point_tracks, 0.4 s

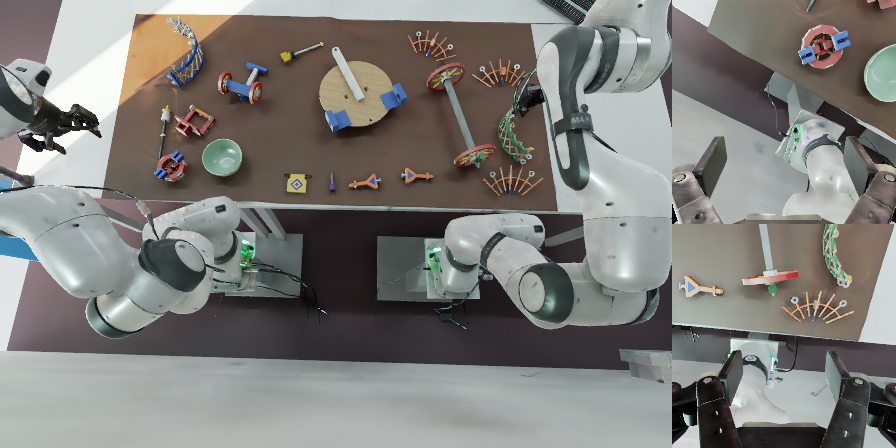R 492 -277 844, 5 27 96, 99 -11 -2, 68. L -628 -199 853, 1 24 97, 88 -47 11, 88. Camera 1142, 0 -25 -97
0: (566.1, 77.8, 0.728)
1: (519.1, 113.0, 0.845)
2: (555.1, 108.9, 0.843)
10: (42.0, 117.5, 0.736)
11: (103.3, 134.0, 0.859)
12: (61.4, 153.4, 0.847)

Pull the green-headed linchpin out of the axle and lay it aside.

0: (584.2, 101.2, 0.752)
1: (537.0, 132.4, 0.869)
2: (571.7, 126.5, 0.866)
10: (41.8, 117.7, 0.736)
11: (103.2, 134.1, 0.859)
12: (61.4, 153.5, 0.847)
